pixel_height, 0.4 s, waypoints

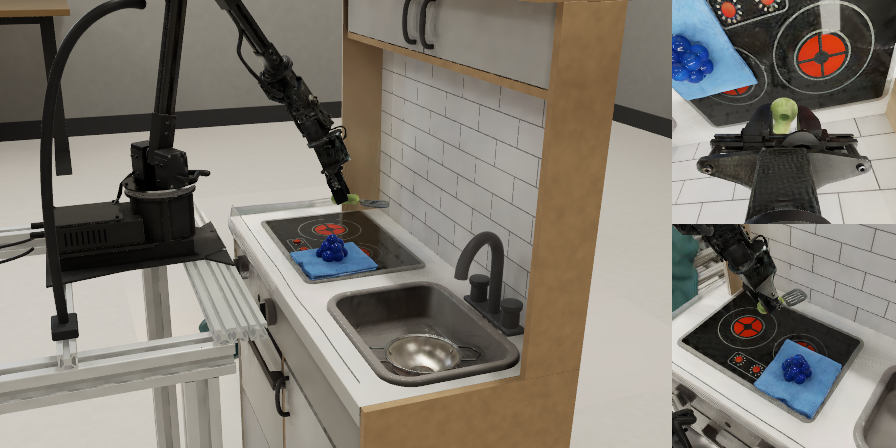R 11 379 1181, 40 92 3, -7 0 100, 23. Camera 513, 0 34 94, 100 -1 0

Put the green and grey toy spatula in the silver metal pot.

R367223138500499506493
